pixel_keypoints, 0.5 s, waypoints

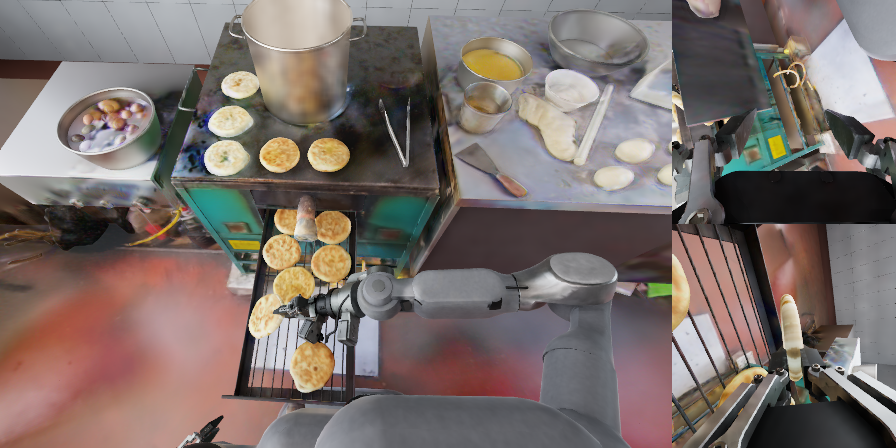R -148 227 807, -81 27 53, -58 -51 -64, 15. L -300 513 815, 55 -33 77, -33 76 56, 76. Camera 948, 0 -48 -88

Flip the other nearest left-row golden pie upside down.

R478624500443642482441625518 L340858500381809500386787500
